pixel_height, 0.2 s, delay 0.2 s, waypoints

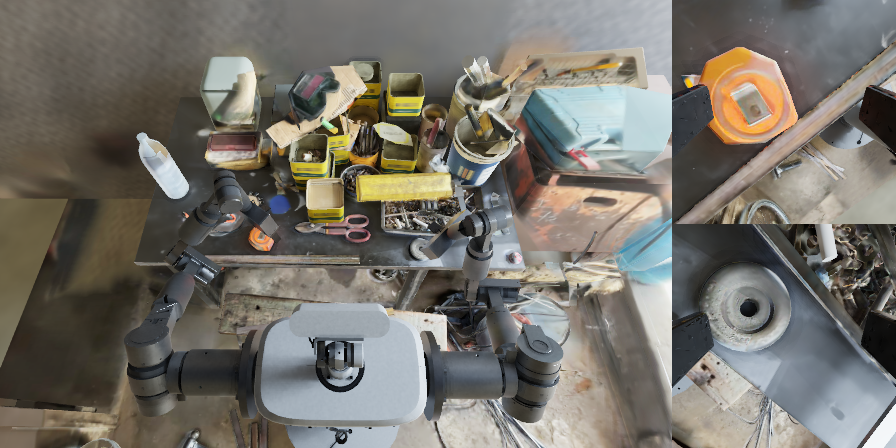R 309 1156 560, -7 94 33, 73 -17 66, 94. L -250 1144 591, 18 98 2, 75 -12 -65, 94. Camera 1235, -1 88 47, 100 1 0

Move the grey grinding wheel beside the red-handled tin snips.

R427239085494543517500 L266231091500500500500
